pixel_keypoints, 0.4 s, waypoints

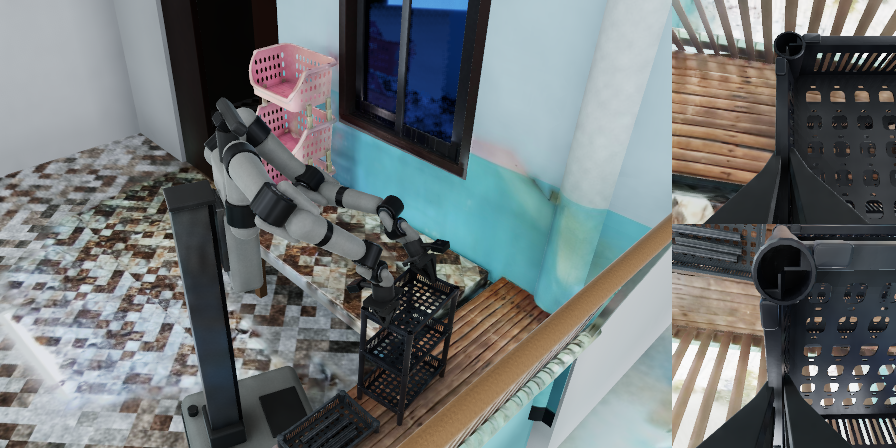R 133 263 1578, 11 87 48, 63 -44 64, 5. L 285 164 1741, 49 87 9, -63 42 -65, 5. Camera 1482, 0 -83 -56

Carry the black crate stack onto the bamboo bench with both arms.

R545596501547653503550648500 L577533500594588501597584498
